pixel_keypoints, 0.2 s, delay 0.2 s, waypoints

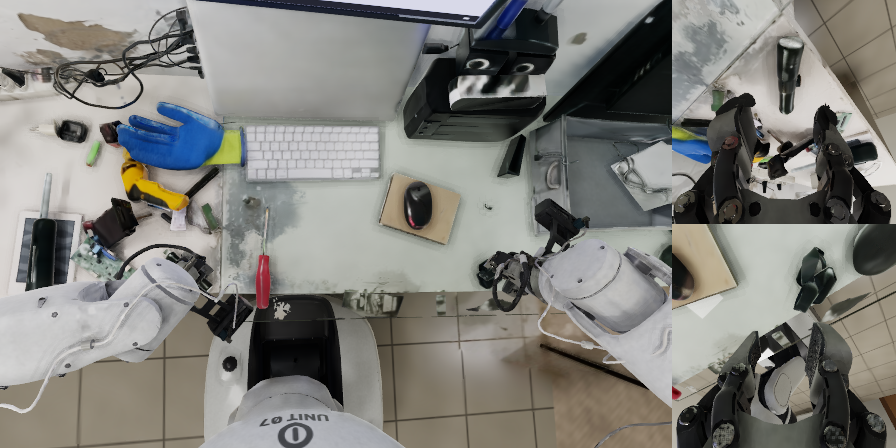R 304 86 673, -7 3 100, 81 58 4, 45. L -274 97 660, -22 1 97, -63 76 -15, 52. Camera 757, 12 -10 -99

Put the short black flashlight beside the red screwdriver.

R705579501650550501679584501 L336598505337601505363560503
